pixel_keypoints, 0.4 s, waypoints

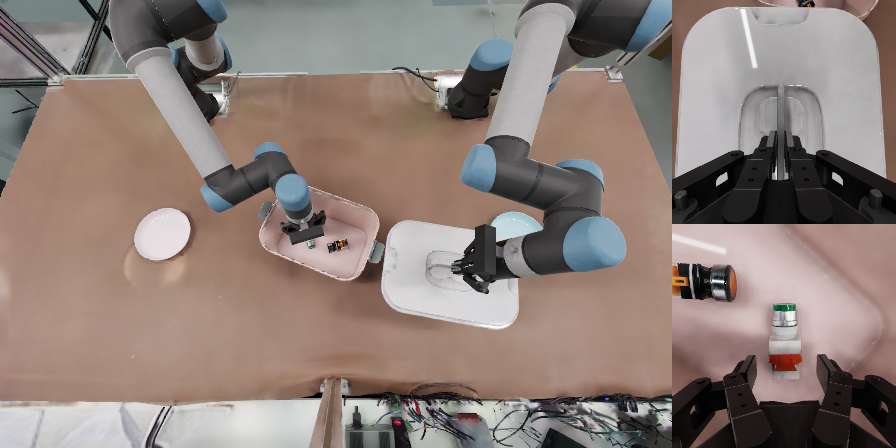R -96 17 932, 1 32 95, -96 28 -8, 54. L 292 103 683, -32 26 91, 18 -93 33, 7. Camera 940, -2 -34 -94

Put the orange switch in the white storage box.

R450457324472478348443491346 L665554500623559498622571501
